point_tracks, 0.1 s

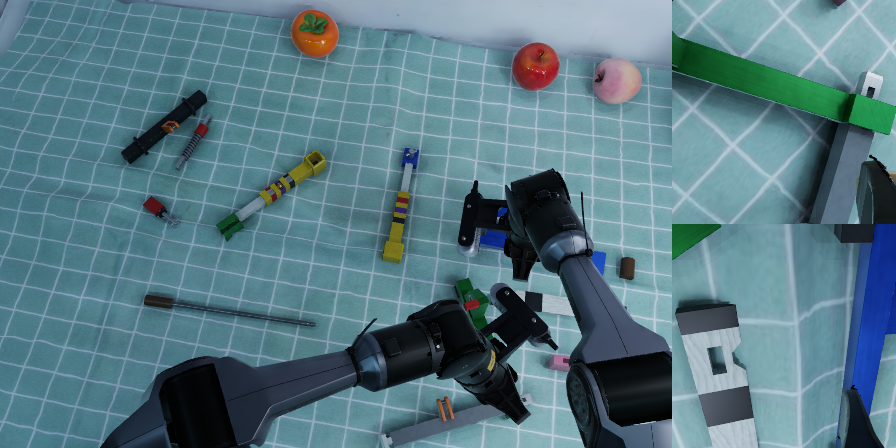R 275 22 1037, 21 23 95, 20 -96 19, 29. L 203 199 909, 40 36 84, 54 65 -53, 12. Camera 1022, 0 -42 -91
0: (529.0, 219.7, 0.923)
1: (522.8, 255.3, 1.032)
2: (527.9, 223.1, 1.041)
10: (473.4, 361.3, 0.808)
11: (503.8, 390.0, 0.900)
12: (487.0, 370.4, 0.918)

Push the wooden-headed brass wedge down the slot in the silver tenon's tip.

0: (530.1, 220.4, 0.925)
1: (523.6, 256.4, 1.034)
2: (528.9, 223.8, 1.044)
10: (508.9, 378.9, 0.808)
11: (536.8, 391.6, 0.906)
12: (529.7, 376.9, 0.915)
